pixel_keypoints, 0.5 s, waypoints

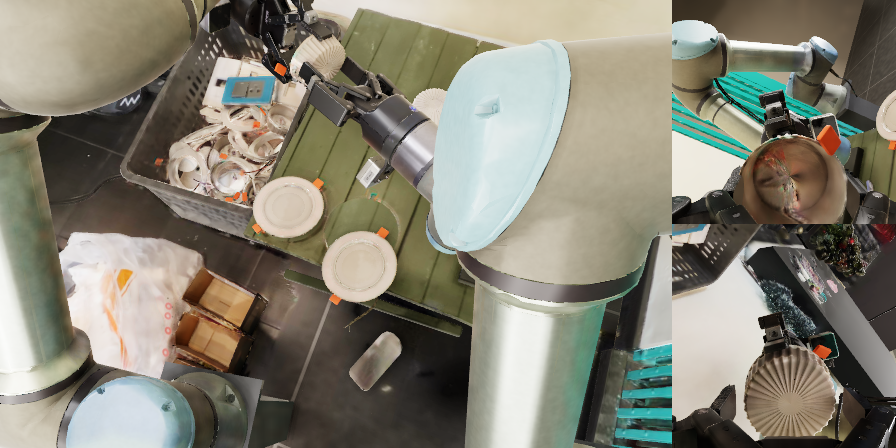R -17 -221 657, -66 -69 29, -63 30 -72, 87. L -25 -228 663, 67 69 -29, -23 56 80, 76. Camera 765, -9 -36 -93

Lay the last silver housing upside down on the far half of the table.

R543338504499256483468260527 L429187500479282477487232525
